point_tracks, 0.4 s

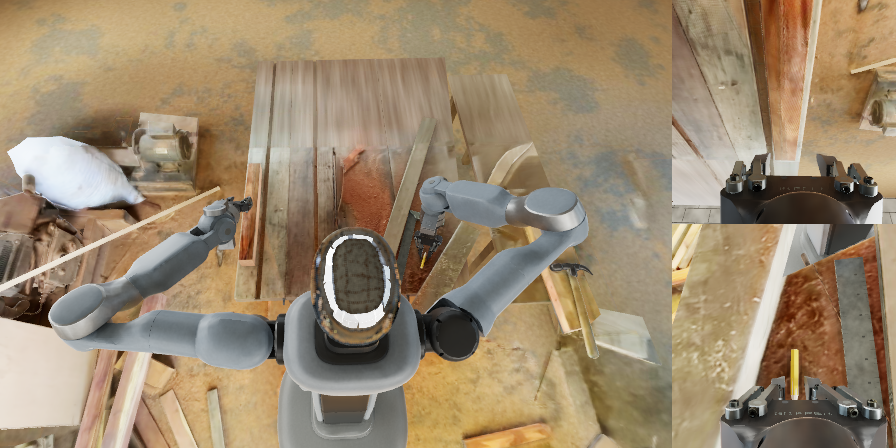R 314 120 1294, 5 71 70, -93 -22 29, 20. L -326 -90 1254, -3 -34 94, -100 2 -2, 52. Camera 1205, 1 -48 -88
0: (428.7, 234.6, 1.209)
1: (430.2, 259.2, 1.288)
2: (418.8, 256.4, 1.300)
10: (232.9, 208.5, 1.142)
11: (230.7, 198.2, 1.254)
12: (251.8, 197.7, 1.255)

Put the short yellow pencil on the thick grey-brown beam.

0: (428.6, 234.5, 1.210)
1: (427.1, 258.5, 1.292)
2: (421.5, 257.0, 1.297)
10: (233.0, 208.6, 1.142)
11: (230.8, 198.2, 1.254)
12: (251.8, 197.8, 1.255)
